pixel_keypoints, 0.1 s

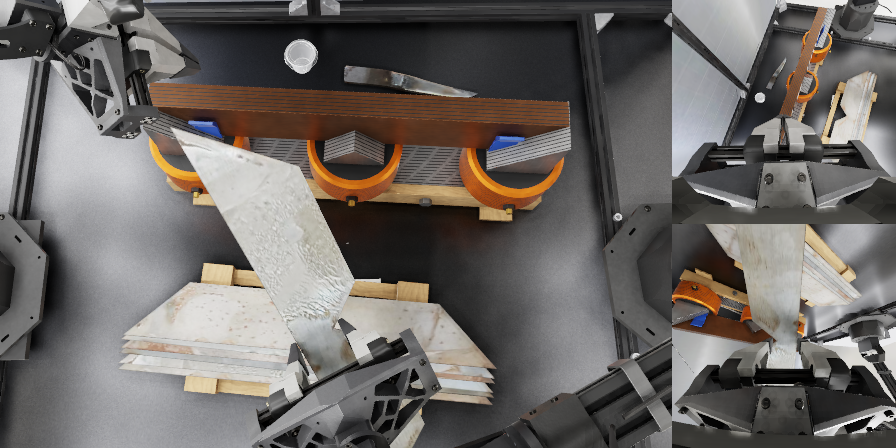R -13 112 558, -23 -38 89, -89 46 -3, 43. L -146 -158 594, 62 -5 78, 29 94 -17, 0. Camera 805, -1 -26 -97

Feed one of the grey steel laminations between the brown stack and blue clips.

R535833497519664488469693481 L238228500
